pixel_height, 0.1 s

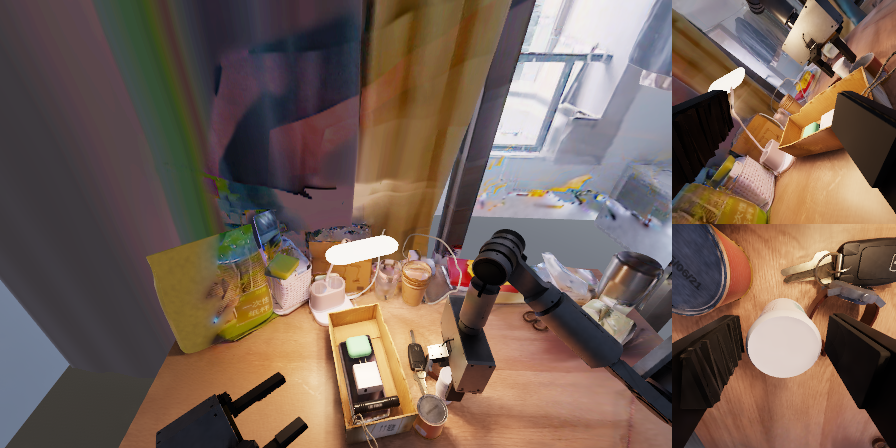R 230 619 351, 0 100 0, 8 0 100, 59. L -76 515 250, 78 -5 62, 40 79 -45, 72. Base. Camera 688, 0 57 82, 100 0 0

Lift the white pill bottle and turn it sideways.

R450379069500500500495 L286404173500500500500 B500500500
